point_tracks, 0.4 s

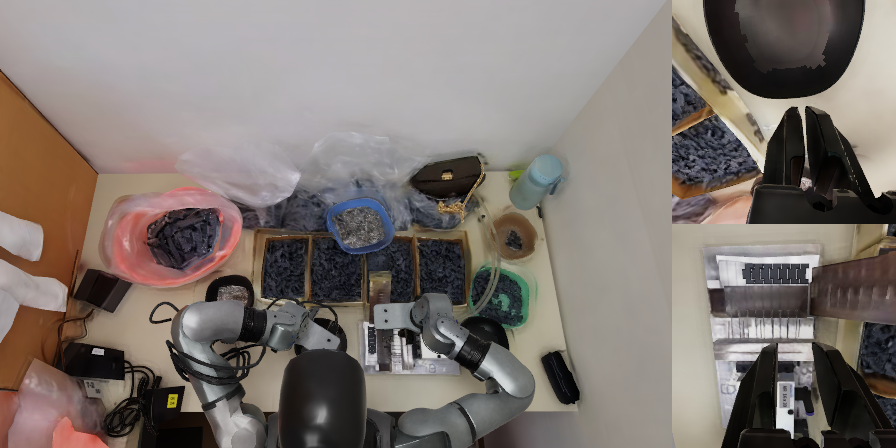R 141 223 1037, -25 38 89, 1 -92 40, 23. L -81 238 1020, -1 40 92, -48 80 -35, 5. Camera 1120, 0 -39 -92
0: (424.4, 314.9, 0.931)
1: (401.6, 336.9, 1.028)
2: (400.8, 317.1, 1.046)
10: (293.6, 324.5, 0.910)
11: (294.9, 341.1, 1.016)
12: (300.9, 330.8, 1.024)

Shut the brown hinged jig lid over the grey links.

0: (433.0, 302.2, 0.926)
1: (402.6, 327.6, 1.017)
2: (401.5, 302.1, 1.039)
10: (293.6, 324.5, 0.910)
11: (295.0, 341.0, 1.016)
12: (300.7, 331.0, 1.024)
